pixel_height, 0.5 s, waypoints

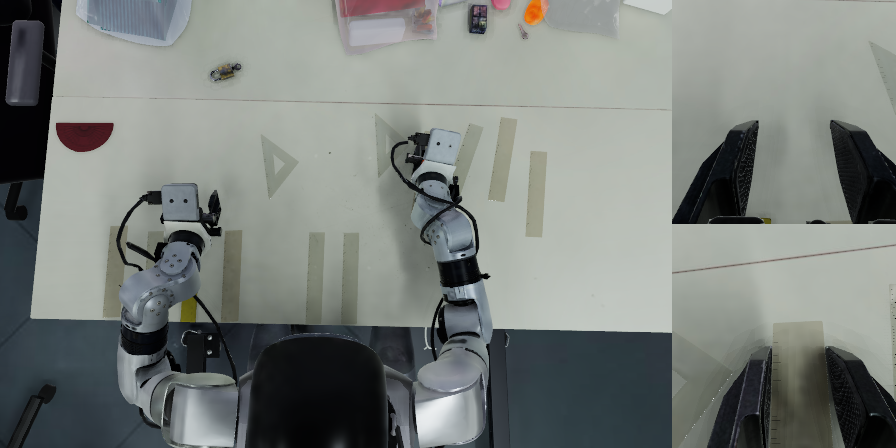R 190 848 261, 14 59 79, 98 0 -18, 30. L -207 789 154, 0 63 77, 100 0 0, 41. Camera 857, 2 99 14, 100 -2 0

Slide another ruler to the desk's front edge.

R426218006498482500496 L201196069500500500501
